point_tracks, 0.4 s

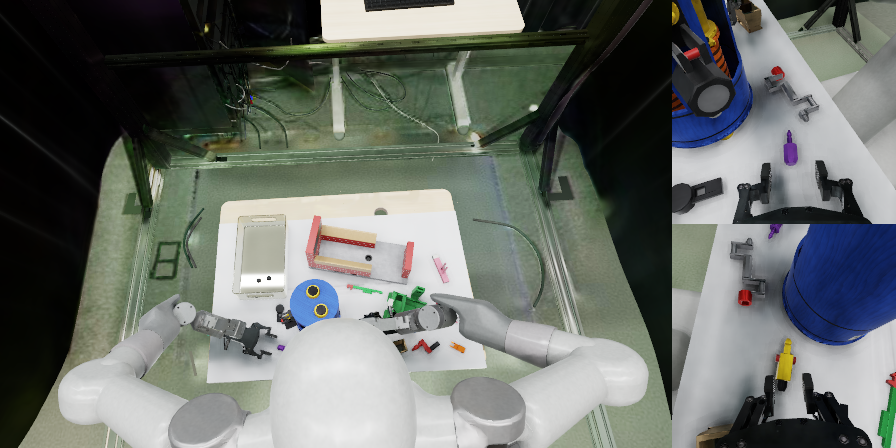R 77 305 1150, -66 32 68, -19 -95 27, 26. L -195 348 1168, 85 41 34, -25 87 -42, 42. Camera 1229, -2 -43 -90
0: (395.3, 324.6, 1.069)
1: (364.8, 339.3, 1.144)
2: (361.6, 322.9, 1.156)
10: (229.8, 330.9, 1.128)
11: (265.1, 354.9, 1.155)
12: (272.1, 333.4, 1.181)

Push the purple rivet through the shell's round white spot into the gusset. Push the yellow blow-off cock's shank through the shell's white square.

0: (396.2, 326.4, 1.090)
1: (363.8, 340.6, 1.158)
2: (363.4, 324.1, 1.179)
10: (229.7, 330.9, 1.128)
11: (265.1, 354.8, 1.156)
12: (272.0, 333.5, 1.181)
